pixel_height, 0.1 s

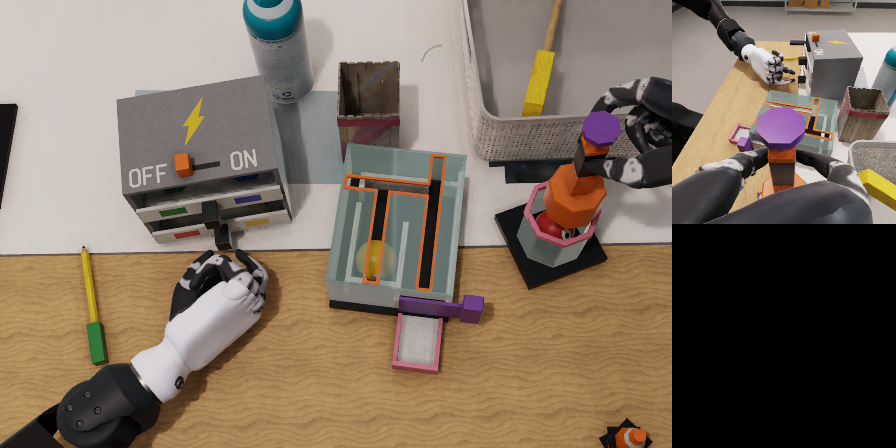R 180 663 339, -86 49 -13, -13 3 99, 18, tips -16 95 167, -15 140 176, -33 104 137, -39 104 115, -53 104 115. L -177 839 309, -17 48 86, 98 6 17, 26, tips 42 108 147, 41 162 145, 50 117 106, 63 116 91, 86 113 82. Camera 876, -6 92 38, 100 6 0

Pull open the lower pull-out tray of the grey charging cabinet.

R586152211501500500482t500499500i500501500 L223258034502500500506t500500500i500499500m500500500r500500500
